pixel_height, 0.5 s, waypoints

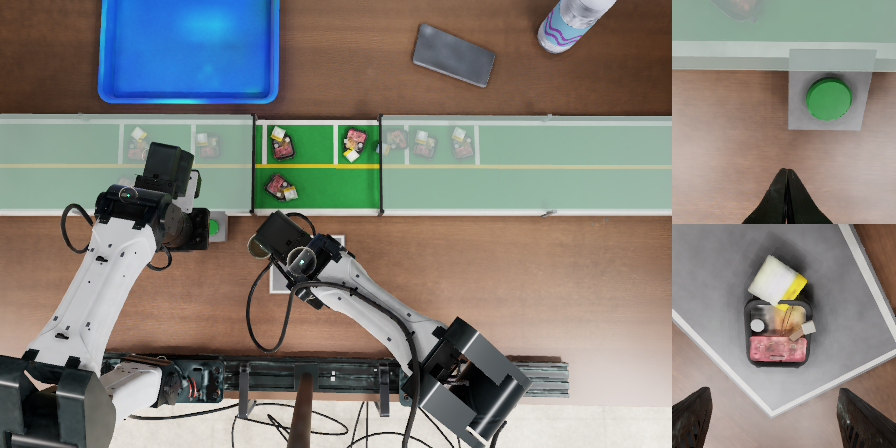R -5 947 31, 2 100 -1, 58 -1 81, 60. L -228 907 92, -1 100 -3, 100 1 -1, 0. Camera 998, 2 99 12, 100 -2 0

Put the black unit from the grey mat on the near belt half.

R321273026500498500495 L187236091502500500500
